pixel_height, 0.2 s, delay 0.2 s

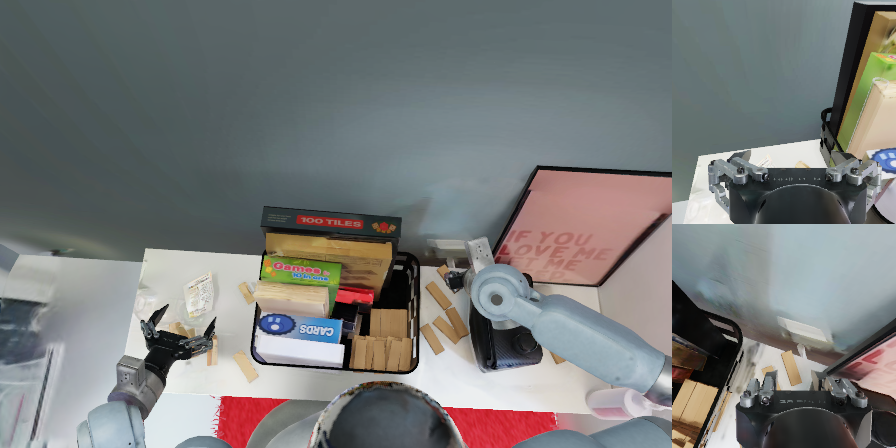R 277 1126 336, 0 92 39, 96 -11 25, 45. L -298 1064 236, 22 56 80, 97 -1 -26, 104. Camera 1284, 0 93 37, 100 0 0

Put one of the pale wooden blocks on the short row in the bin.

R456276108494471486499
